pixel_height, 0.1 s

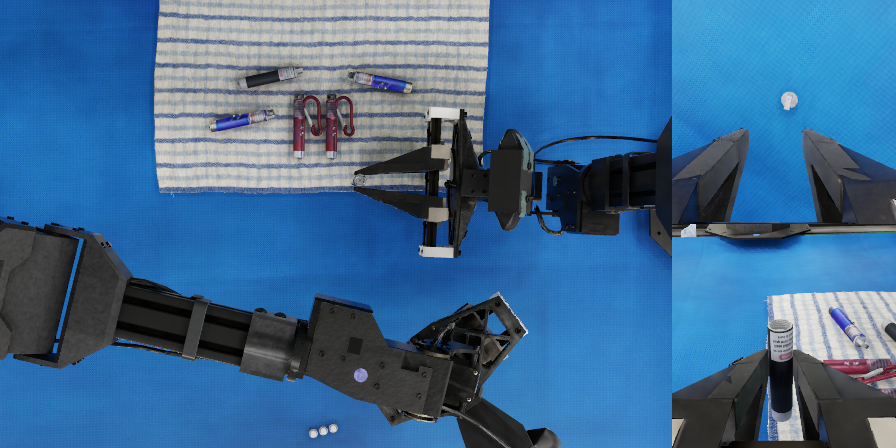R 38 792 41, -100 2 4, 4 0 100, 11. L 128 784 -130, 25 97 -4, -78 18 -60, 28. Camera 860, 1 100 0, 100 -1 0

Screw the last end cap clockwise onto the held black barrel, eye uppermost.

R365181068500500500489 L451341042500505501501
